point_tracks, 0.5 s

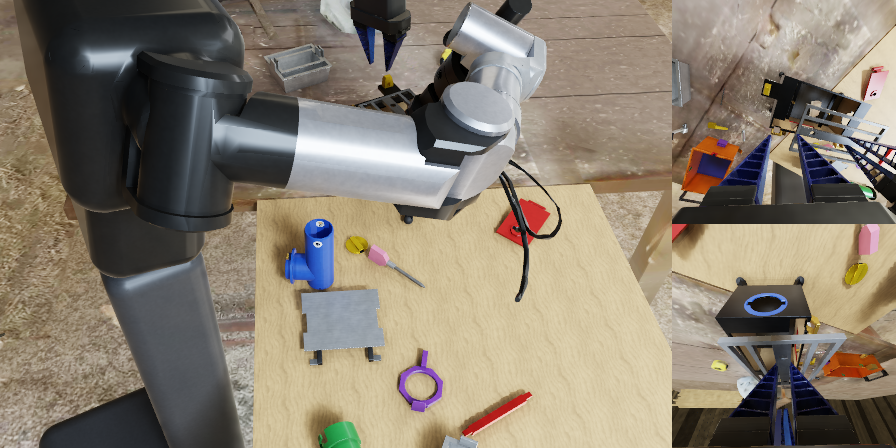R 147 -166 1151, -21 32 92, -88 34 -32, 18. L 82 -299 1216, 9 70 71, 71 45 -53, 39. Camera 895, 0 -69 -73
0: (445.0, 94.3, 1.040)
1: (428.9, 125.6, 1.157)
2: (410.7, 132.0, 1.145)
10: (377.5, 1.0, 1.131)
11: (392.3, 67.2, 1.200)
12: (368.4, 56.9, 1.232)

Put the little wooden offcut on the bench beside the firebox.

0: (416.3, 108.0, 1.000)
1: (400.7, 144.7, 1.112)
2: (390.4, 148.2, 1.105)
10: (390.8, 22.8, 1.126)
11: (404.5, 88.1, 1.196)
12: (380.9, 77.1, 1.227)
